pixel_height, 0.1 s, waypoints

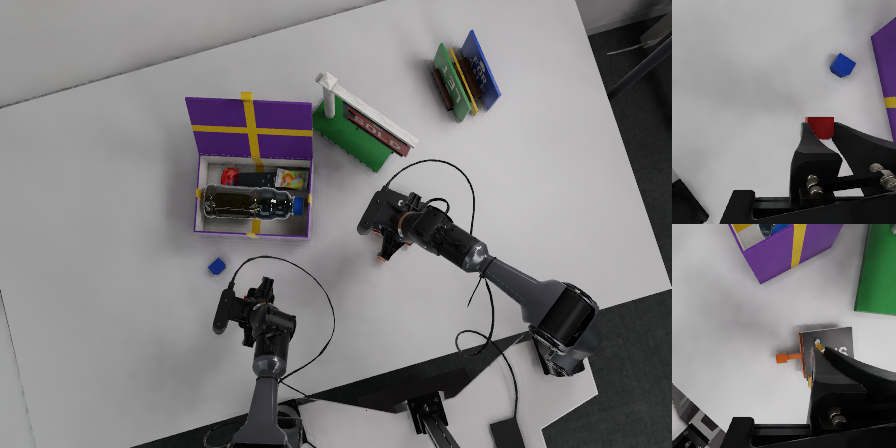R 93 1366 139, -28 95 13, 47 2 88, 9. L -187 1418 -24, -32 94 15, 30 -5 95, 31. Camera 1470, -1 99 10, 100 1 0

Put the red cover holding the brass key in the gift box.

R379232138503515520491 L267305091509515488488
